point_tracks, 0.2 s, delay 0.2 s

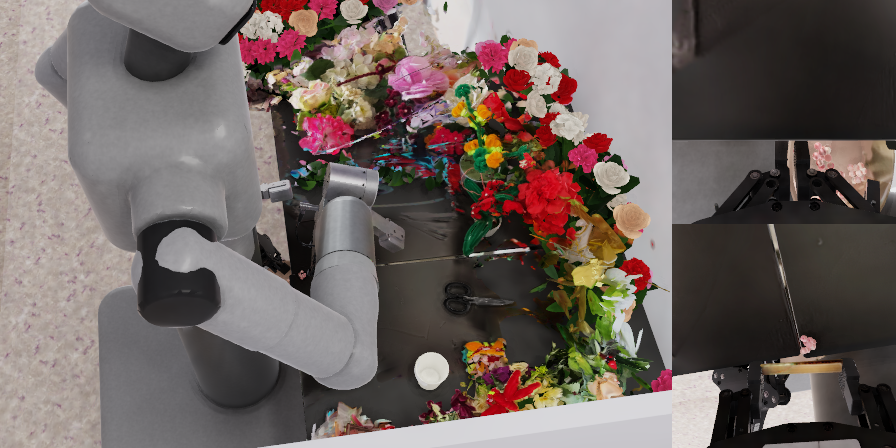R -38 60 1523, -22 48 85, -6 86 -50, 49. L -102 84 1640, 68 61 41, 13 45 -88, 3. Camera 1410, 0 -51 -86
0: (329.2, 225.2, 1.421)
1: (316.3, 240.2, 1.541)
2: (313.7, 273.7, 1.506)
10: (239.4, 229.6, 1.591)
11: (284.3, 269.6, 1.630)
12: (283.4, 263.7, 1.651)

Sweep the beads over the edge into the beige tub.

0: (341.8, 221.5, 1.409)
1: (327.9, 238.0, 1.526)
2: (323.6, 266.6, 1.497)
10: (239.4, 229.6, 1.591)
11: (284.2, 269.1, 1.632)
12: (283.5, 264.0, 1.649)
